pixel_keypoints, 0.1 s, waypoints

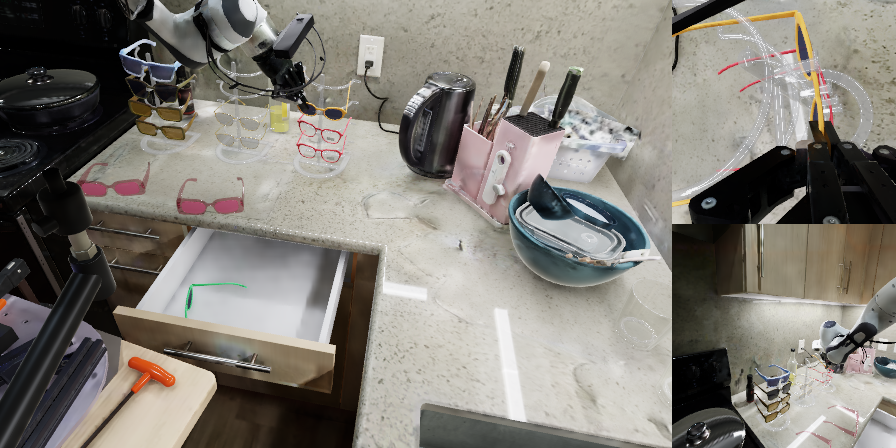R -78 -292 1055, 49 60 63, -35 80 -49, 5. Camera 613, 5 -78 -63

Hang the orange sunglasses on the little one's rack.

R437262497468319496465327500
